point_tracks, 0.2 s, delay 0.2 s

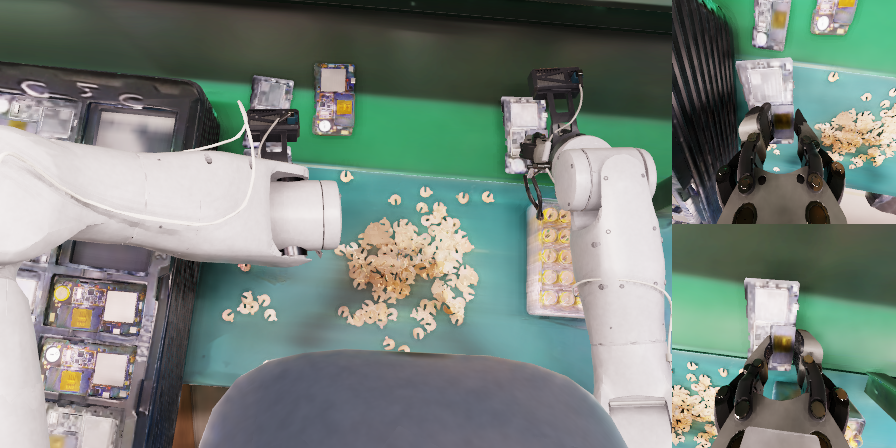R 321 -131 1026, -2 -32 95, 100 -6 1, 29. L -75 -45 951, -12 -15 98, 99 -4 12, 29. Camera 1028, 0 -21 -98
0: (567.9, 157.8, 0.913)
1: (525.0, 141.5, 1.026)
2: (555.8, 139.7, 1.027)
10: (288.3, 203.0, 0.833)
11: (301.1, 192.3, 0.954)
12: (267.3, 193.6, 0.948)

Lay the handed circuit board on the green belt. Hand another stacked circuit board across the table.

0: (602.6, 152.1, 0.943)
1: (569.1, 136.3, 1.057)
2: (581.6, 136.6, 1.056)
10: (318.3, 212.8, 0.910)
11: (310.1, 205.0, 1.029)
12: (298.2, 209.2, 1.025)
